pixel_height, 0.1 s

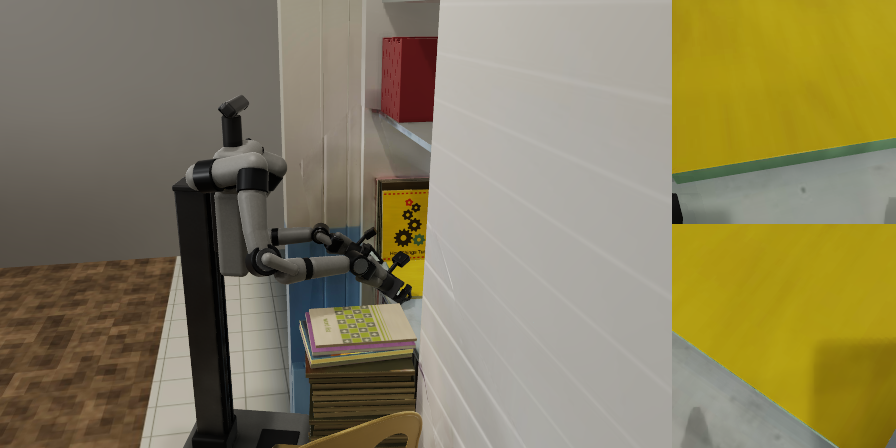R 203 863 1733, 51 61 60, 67 16 -73, 89. L 158 866 1941, 87 47 -11, -8 -9 -99, 90. Camera 883, 0 34 94, 100 0 0

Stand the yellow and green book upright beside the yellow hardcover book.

R399291019500501501501 L381264021501499498501
